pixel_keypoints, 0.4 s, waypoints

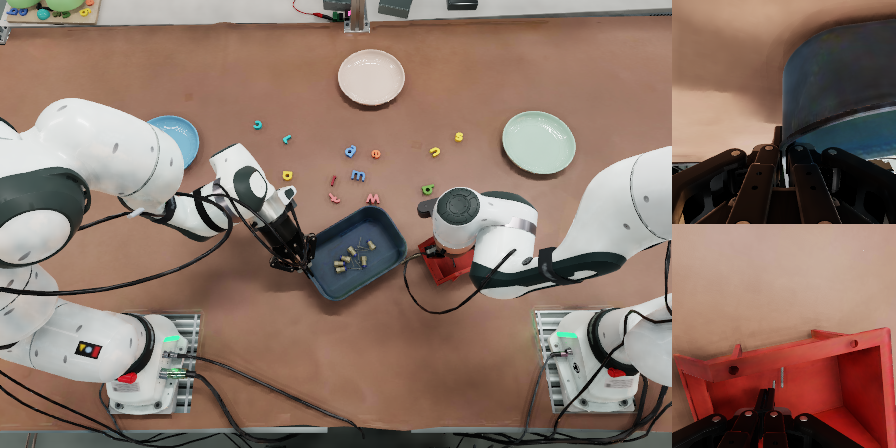R 289 74 1015, 23 29 93, 95 -25 -16, 4. L -67 119 992, 47 77 42, 85 -53 1, 5. Camera 1034, -2 -33 -94

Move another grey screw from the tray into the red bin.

R615527519610544517616541519 L447517500476570500470576500
